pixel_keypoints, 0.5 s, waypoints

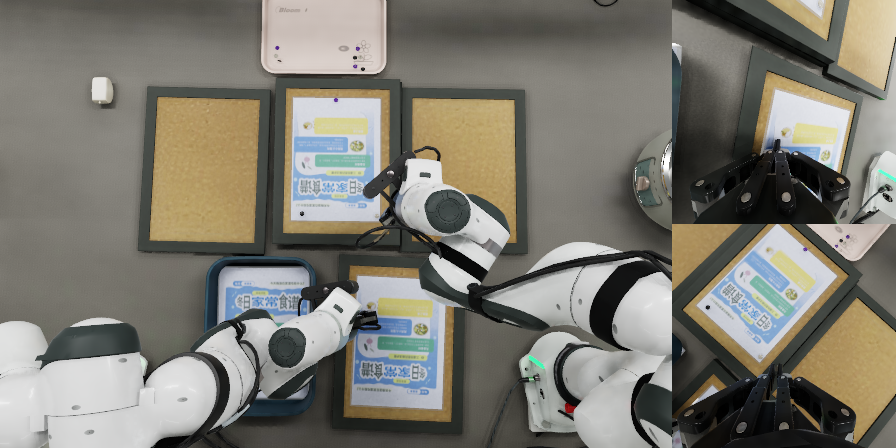R 136 -46 1163, -11 -7 99, 75 -66 3, 9. L 64 214 1227, 42 0 91, 89 -21 -42, 0. Camera 1267, 0 -9 -100

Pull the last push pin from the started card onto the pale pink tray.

R552326525531327518539319518 L505648505531634504520637506
